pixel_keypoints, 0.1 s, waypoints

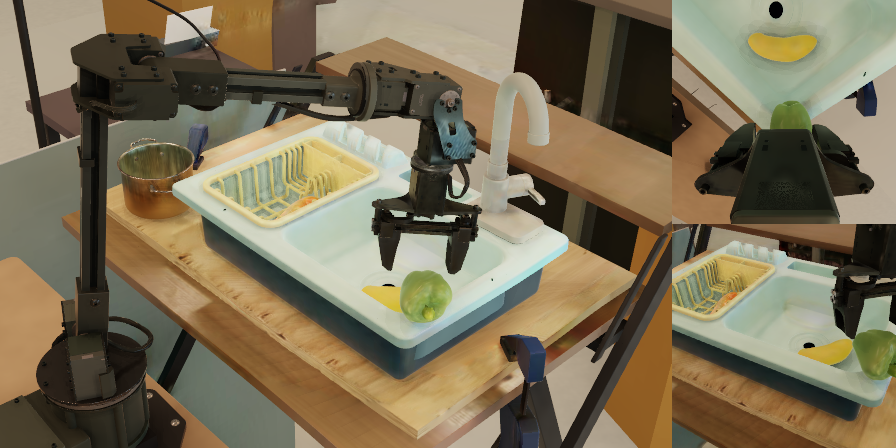R 80 32 917, -8 90 43, 100 6 6, 55. Camera 665, 1 -84 -54

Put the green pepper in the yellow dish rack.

R604373486547544492629551492
